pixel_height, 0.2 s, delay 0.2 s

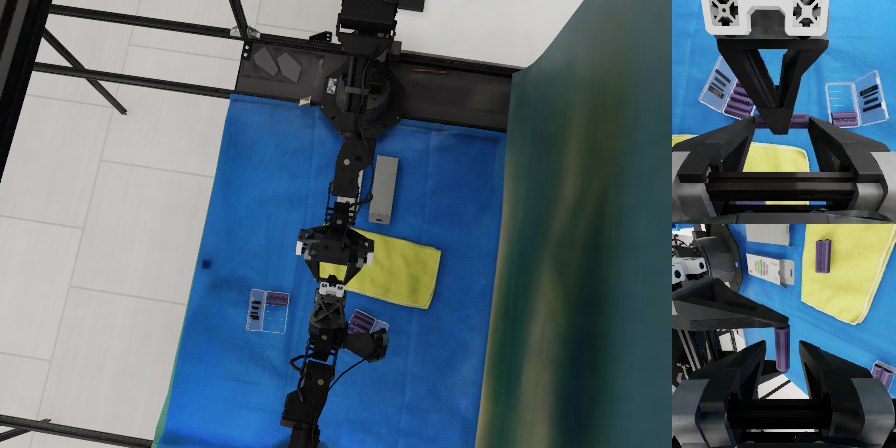R -10 1111 77, 11 65 75, -9 76 -64, 30. L -13 1112 94, -12 65 -75, -99 -1 15, 48. Camera 1302, 0 98 18, 100 0 0

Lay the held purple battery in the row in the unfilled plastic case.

R333287191500500500476 L332279191500500500494
